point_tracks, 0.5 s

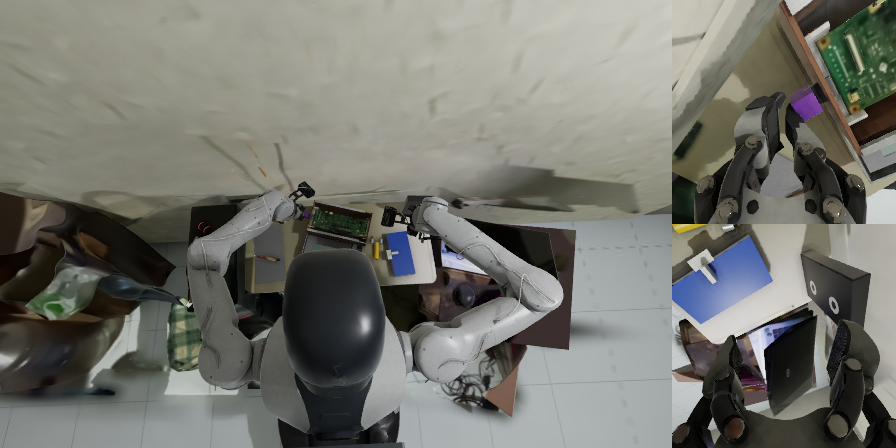R 280 -10 1144, 0 5 100, 23 -97 5, 84. L -149 -44 1326, 26 10 96, 71 66 -25, 0. Camera 1280, -2 -31 -95
0: (420.8, 219.2, 1.024)
1: (408.7, 235.1, 1.141)
2: (414.9, 207.7, 1.146)
10: (290.1, 209.9, 1.211)
11: (302.9, 215.3, 1.324)
12: (299.7, 212.3, 1.329)

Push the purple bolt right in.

0: (420.8, 219.2, 1.024)
1: (408.7, 235.2, 1.141)
2: (414.9, 207.6, 1.146)
10: (292.3, 210.4, 1.210)
11: (305.1, 216.0, 1.322)
12: (301.9, 212.9, 1.327)
